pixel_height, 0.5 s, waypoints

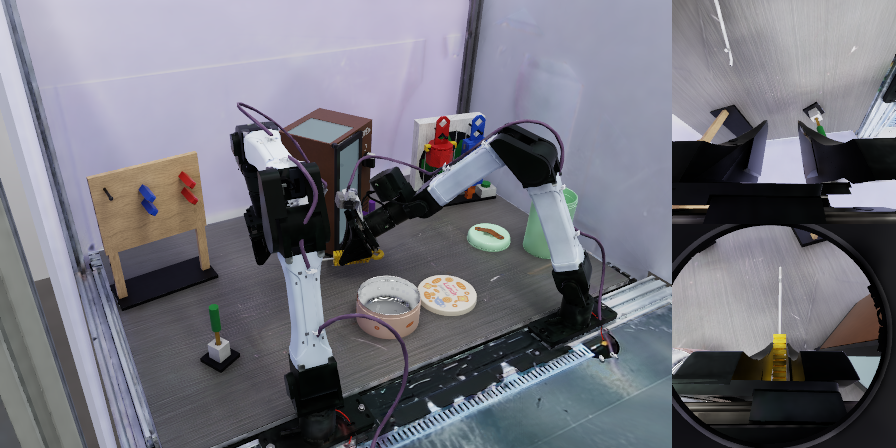R 17 789 1143, -86 48 -16, -20 -3 98, 19. L -150 681 1006, 17 98 5, 26 1 -96, 44. Camera 853, 0 52 85, 100 0 0

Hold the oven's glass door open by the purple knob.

R343275020496494500481 L262251172500500501501
